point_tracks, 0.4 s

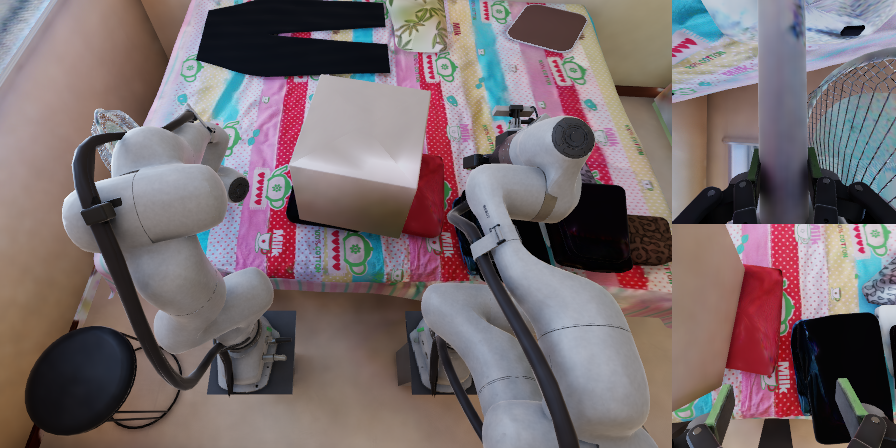R 381 -146 913, 2 -3 100, 100 0 -2, 91. L -487 -190 1154, -70 -30 65, -63 69 -36, 42. Camera 1133, 1 -45 -89
0: (509.3, 158.7, 0.793)
1: (465.2, 166.0, 0.914)
2: (509.4, 165.7, 0.912)
10: (200.0, 172.2, 1.076)
11: (175.2, 170.6, 1.143)
12: (190.4, 158.3, 1.165)

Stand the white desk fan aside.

10: (197.9, 166.6, 1.050)
11: (177.8, 160.9, 1.124)
12: (183.3, 156.6, 1.132)
